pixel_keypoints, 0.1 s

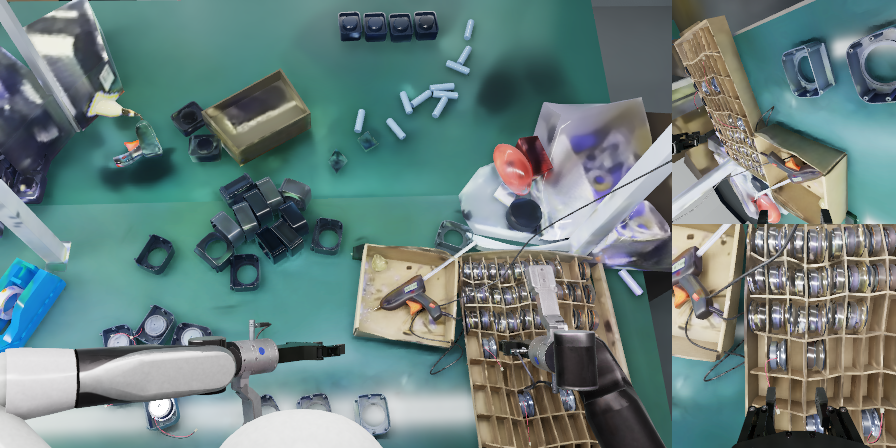R 347 231 1122, -2 11 99, 100 -1 3, 39. L -17 229 1084, 71 6 70, -70 7 71, 52. Camera 1269, 2 -43 -90

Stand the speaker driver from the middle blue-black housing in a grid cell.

R719697468676684471711684472 L440694500479683498503687502
